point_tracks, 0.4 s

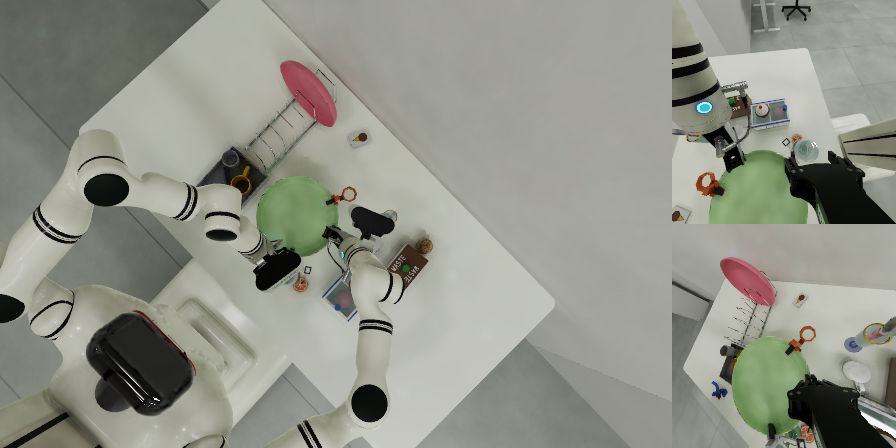R -1 16 1235, -25 -29 92, 87 35 35, 4. L -126 106 1172, 20 36 91, -79 60 -7, 66. Camera 1354, 1 -7 -100
0: (349.3, 247.5, 1.124)
1: (331.1, 229.0, 1.230)
2: (339.8, 232.4, 1.239)
10: (262.9, 254.4, 1.063)
11: (265.0, 282.5, 1.169)
12: (295.6, 259.2, 1.175)

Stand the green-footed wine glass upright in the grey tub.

0: (349.2, 247.5, 1.124)
1: (331.7, 229.3, 1.231)
2: (339.0, 232.2, 1.238)
10: (266.8, 256.2, 1.082)
11: (268.4, 283.9, 1.188)
12: (298.7, 260.8, 1.194)
